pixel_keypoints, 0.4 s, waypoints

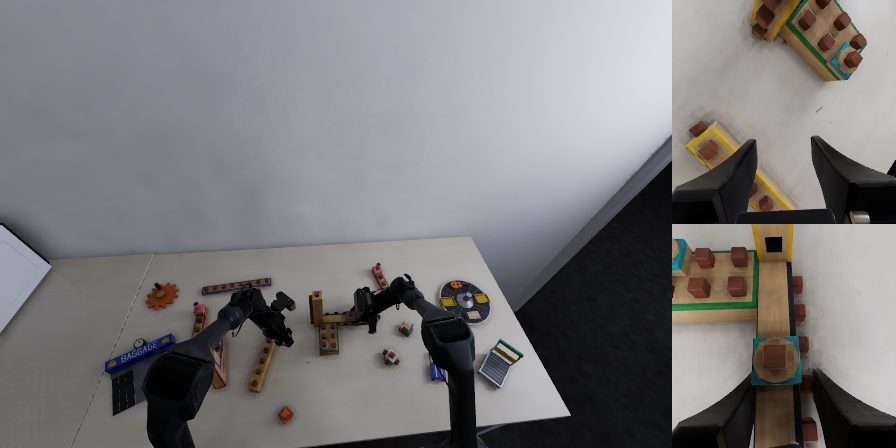R 68 330 1007, -63 56 54, -6 -72 69, 43. L -160 355 885, 32 70 64, 69 28 -66, 48. Camera 971, 2 -69 -72

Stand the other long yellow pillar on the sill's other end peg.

R544618501521647507519627498 L425653478447687494428674479
